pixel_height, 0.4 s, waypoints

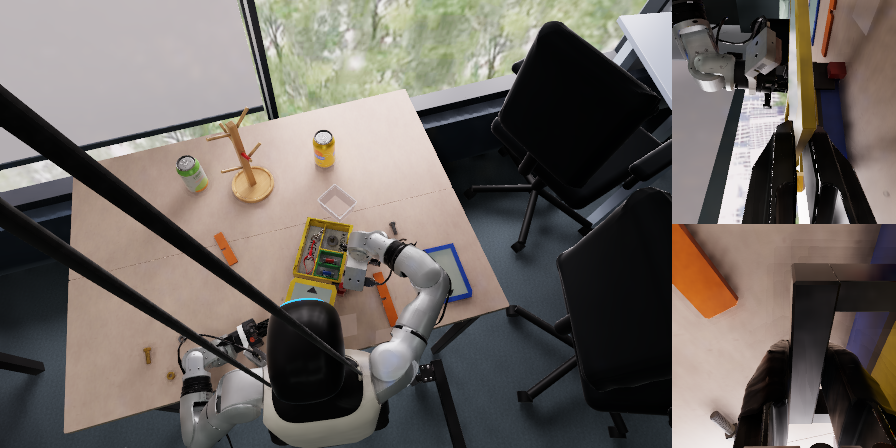R 43 1007 407, 3 99 13, -98 0 21, 16. L -146 960 244, 89 4 45, -2 100 -5, 4. Camera 1041, -2 89 46, 100 2 0

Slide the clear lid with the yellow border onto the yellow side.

R360262034500500500484 L286312077499500500496
